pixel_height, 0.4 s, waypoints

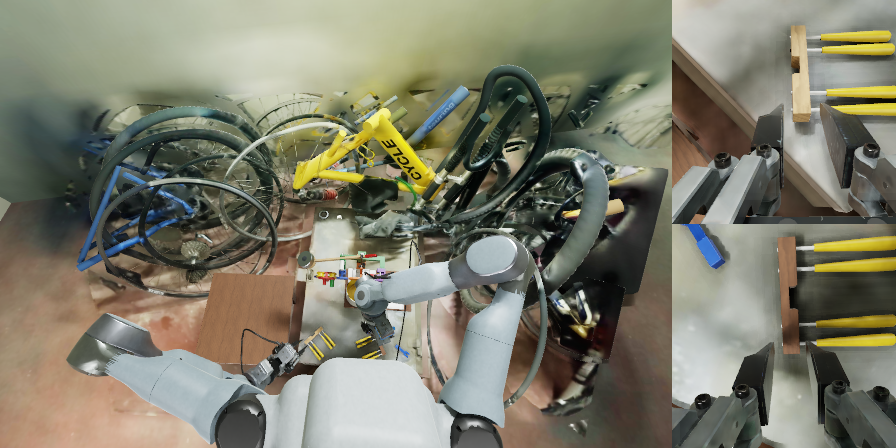R 128 1153 156, 12 97 -19, -92 4 -38, 22. L -128 1161 121, 55 65 52, 67 4 -74, 23. Camera 1187, -1 89 46, 100 1 0

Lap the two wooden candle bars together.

R376335019500501500501 L306342016500500500501
